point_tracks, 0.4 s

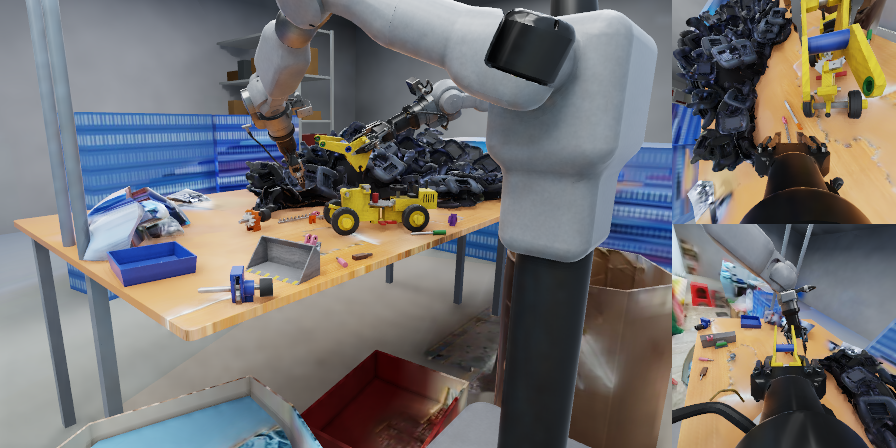R 43 -201 1165, -87 49 -4, -30 -47 83, 55. L -98 -118 1244, 22 65 72, 31 66 -69, 34. Camera 295, 0 -97 -23
0: (391.0, 127.8, 1.170)
1: (357.0, 153.9, 1.134)
2: (347.7, 144.8, 1.196)
10: (289.0, 150.1, 1.157)
11: (304.1, 188.3, 1.225)
12: (299.2, 177.2, 1.262)

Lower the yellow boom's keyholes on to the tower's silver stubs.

0: (384.7, 141.4, 1.183)
1: (345.9, 159.6, 1.158)
2: (343.0, 157.4, 1.190)
10: (289.1, 150.0, 1.157)
11: (304.2, 188.2, 1.225)
12: (299.3, 177.0, 1.263)
